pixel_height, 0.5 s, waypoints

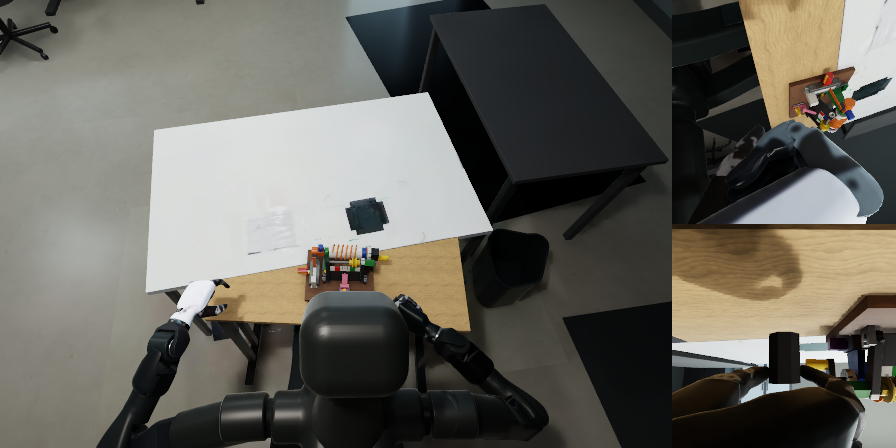R 213 1194 457, 3 50 86, -100 0 4, 25, tips -22 105 164, -24 151 180, -27 98 112, -47 103 114, -64 103 107. L -314 1079 417, 72 67 16, 5 -28 96, 44, tips 48 103 159, 50 170 163, 42 111 103, 62 113 95, 77 117 89. Camera 1272, 0 85 52, 100 0 0

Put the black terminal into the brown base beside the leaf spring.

R352286102501539500475i500500500m500500500 L226297193500500500506i500500500
